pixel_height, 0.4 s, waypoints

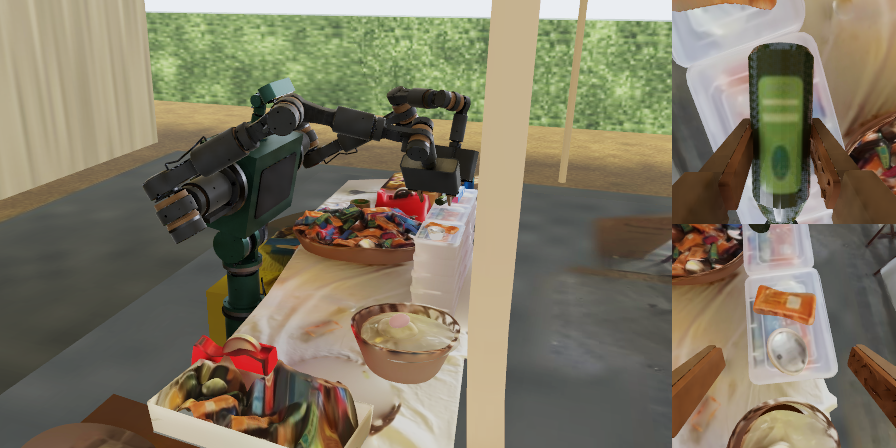R 264 544 1678, 23 82 53, 92 1 -40, 67. L 326 603 1885, -17 95 -26, -81 1 58, 25. Camera 906, 0 34 94, 100 0 0

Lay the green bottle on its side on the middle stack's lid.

R435200362500500500499 L450202286500500500486
